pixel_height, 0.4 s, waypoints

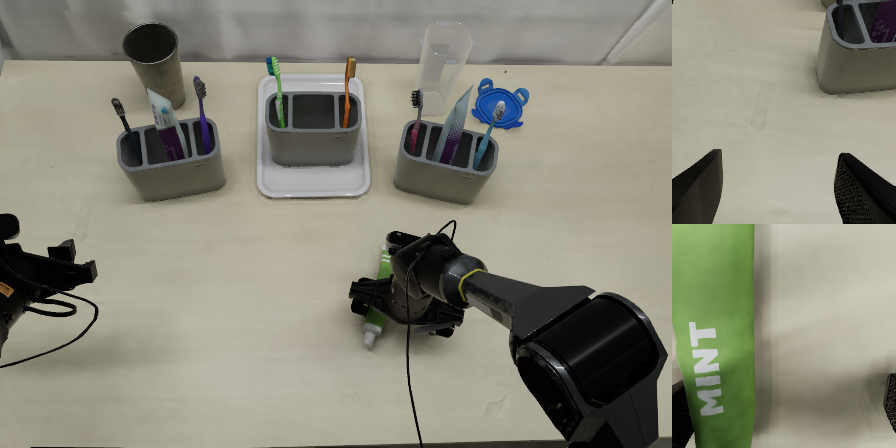R 139 861 248, 2 100 -2, 96 -2 -27, 98. L -334 685 276, -7 70 71, 100 0 9, 57. Camera 879, 4 90 42, 100 -5 0

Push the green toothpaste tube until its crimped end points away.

R425315018502470501501 L042251194500500500501
